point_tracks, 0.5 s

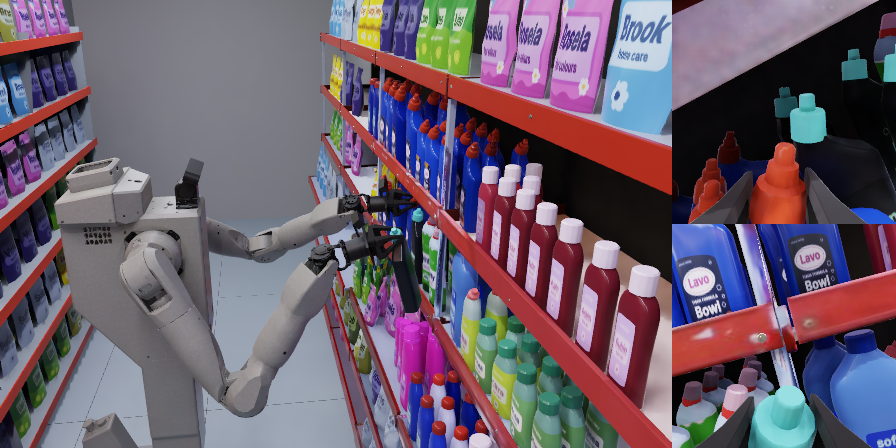R 168 28 1572, 94 -33 -12, 10 58 -81, 34. L 262 -78 2005, 97 -8 -24, -10 76 -65, 31. Base. Camera 811, 0 -94 -34
0: (356.7, 249.0, 1.586)
1: (397.2, 228.5, 1.594)
2: (401.1, 240.5, 1.550)
10: (378.5, 204.1, 2.034)
11: (413.2, 206.6, 1.988)
12: (413.5, 195.7, 2.021)
base: (0.000, 0.000, 0.000)

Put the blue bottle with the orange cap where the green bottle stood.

0: (356.7, 249.0, 1.586)
1: (398.4, 232.1, 1.580)
2: (399.8, 236.6, 1.564)
10: (375.3, 206.2, 2.053)
11: (410.1, 203.8, 2.033)
12: (409.5, 199.6, 2.046)
